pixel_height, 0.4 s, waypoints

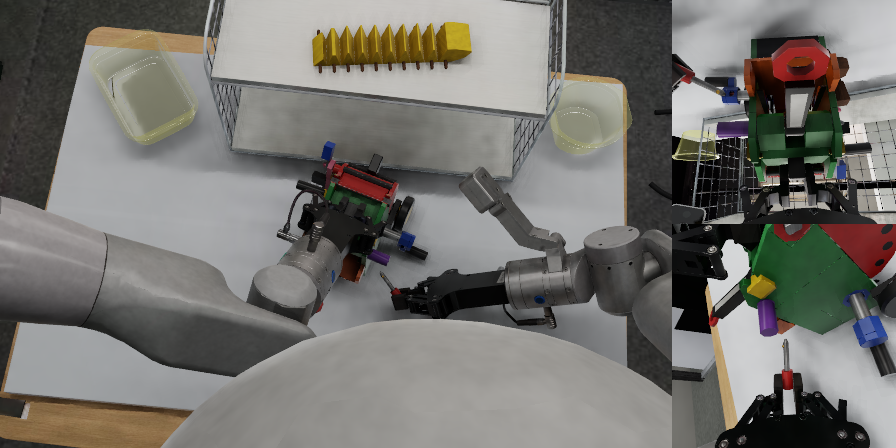R 85 971 229, -88 48 0, 37 68 63, 9. L 17 889 315, 28 71 65, -92 1 39, 14. Camera 1021, 0 95 32, 100 0 0

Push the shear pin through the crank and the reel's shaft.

R398298049482529509491 L350211133500500500486
